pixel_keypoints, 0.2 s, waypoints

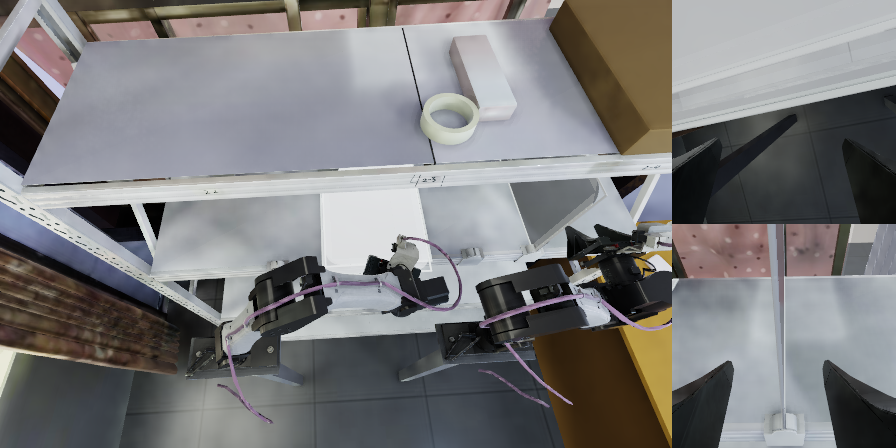R 551 11 740, -6 -89 46, 100 -5 2, 63. L 114 158 897, -7 -23 97, 95 29 14, 86. Camera 884, -2 -47 -88

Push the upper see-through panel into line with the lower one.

R771586500730509500764506500 L553609492565593492523587502
